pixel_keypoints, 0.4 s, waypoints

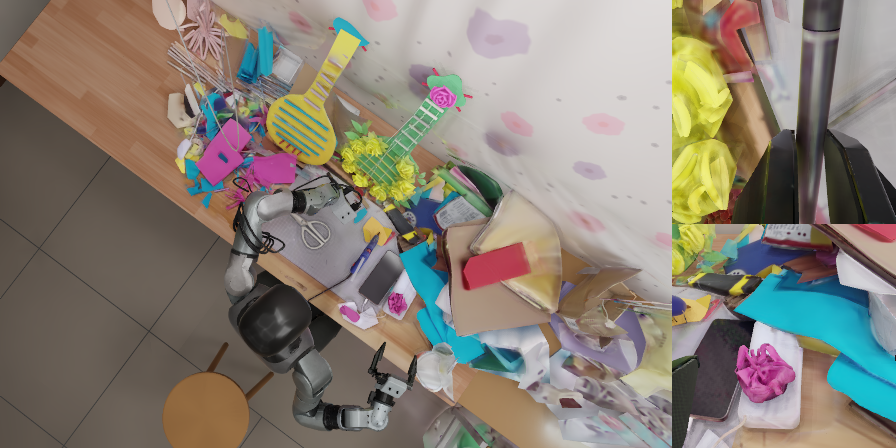R 167 340 1166, 38 -86 33, 91 42 3, 82. L 12 -93 1330, 24 -9 97, -80 54 25, 11. Camera 1373, 0 -8 -100

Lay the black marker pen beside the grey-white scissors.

R547759500 L469492505470503503474497511
